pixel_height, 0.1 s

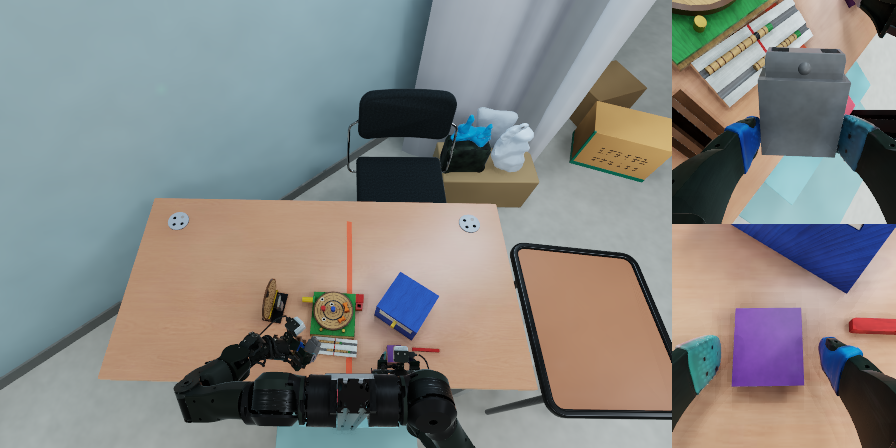R 190 1288 259, 3 64 76, 100 -1 -3, 61. L -90 1202 250, 69 72 8, 59 -50 -63, 46. Camera 1320, 0 86 51, 100 0 0

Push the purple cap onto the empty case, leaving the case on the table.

R395355024501499500501 L308353118500500500457
